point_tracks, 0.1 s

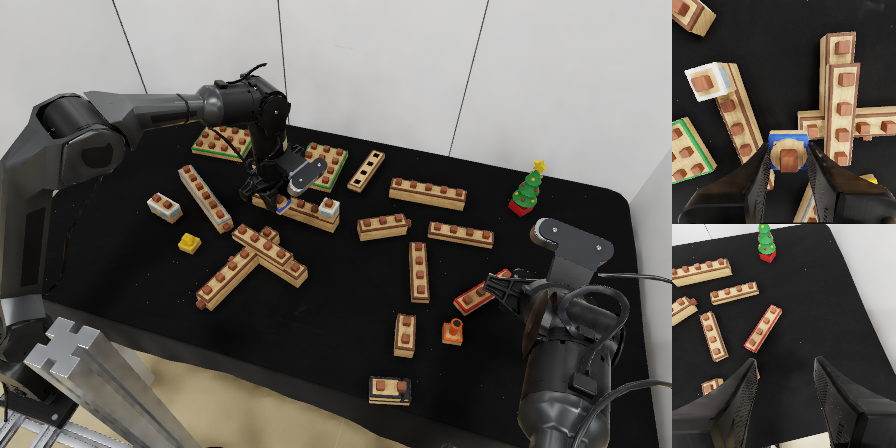R 262 94 585, 31 2 95, 88 37 -29, 47. L -107 -45 848, 0 63 78, -62 61 -49, 30. Camera 736, 0 -63 -77
0: (555.1, 313.5, 0.471)
1: (514.9, 286.8, 0.595)
2: (568.3, 308.8, 0.576)
10: (270.9, 150.8, 0.755)
11: (268.8, 207.8, 0.835)
12: (287.3, 192.0, 0.860)

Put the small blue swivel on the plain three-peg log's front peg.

0: (555.2, 313.5, 0.471)
1: (514.8, 286.8, 0.595)
2: (568.4, 308.9, 0.576)
10: (281.1, 161.8, 0.722)
11: (285.7, 214.1, 0.811)
12: (293.1, 207.1, 0.821)
